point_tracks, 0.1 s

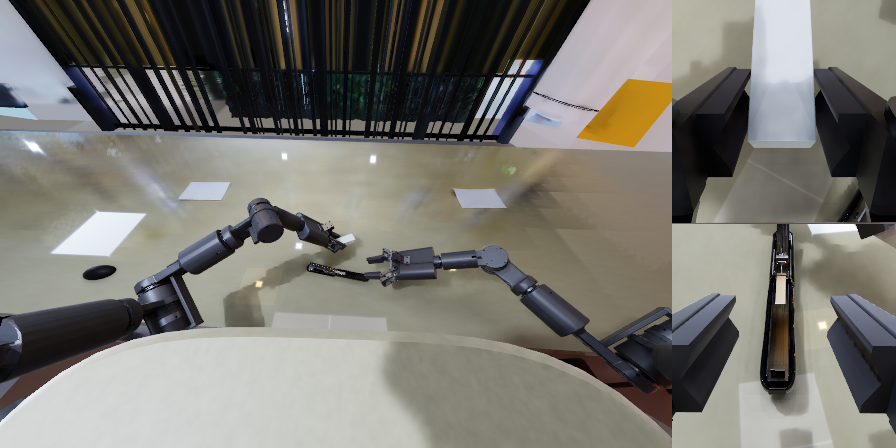R 112 146 706, -85 18 50, 22 -73 64, 45. L 12 65 778, 58 30 76, 42 69 -59, 30. Base. Head 0 49. Camera 708, 0 -66 -75
0: (406.2, 264.8, 0.647)
1: (368.4, 276.8, 0.685)
2: (370.7, 259.7, 0.727)
10: (318.0, 233.0, 0.687)
11: (342.2, 246.9, 0.763)
12: (336.2, 236.8, 0.793)
base: (0.000, 0.000, 0.000)
head: (-0.001, 0.850)

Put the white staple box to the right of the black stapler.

0: (406.3, 264.7, 0.646)
1: (368.4, 277.0, 0.685)
2: (370.8, 259.4, 0.728)
10: (319.9, 235.4, 0.702)
11: (342.8, 250.7, 0.775)
12: (338.5, 241.0, 0.803)
head: (-0.004, 0.848)
